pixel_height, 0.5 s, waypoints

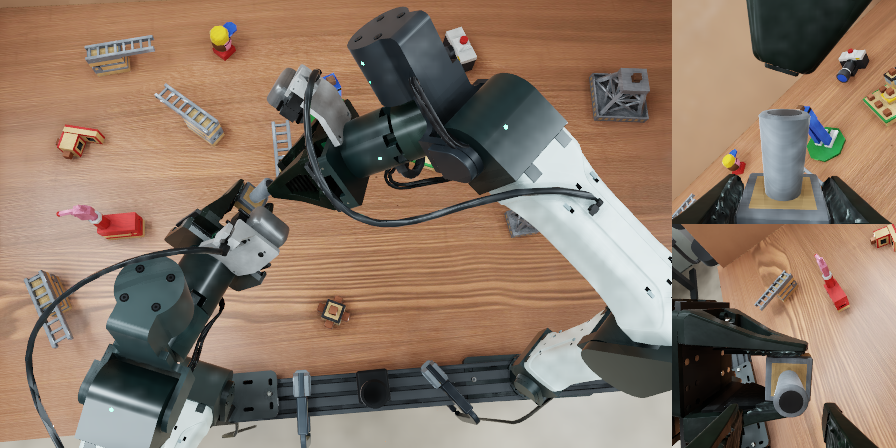R -60 519 220, -83 55 -8, 21 44 87, 39. L -104 567 211, 39 26 89, 71 52 -46, 31. Camera 883, -1 95 31, 100 1 0

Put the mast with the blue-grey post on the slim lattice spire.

R273185343496500497499 L251200317500501499485
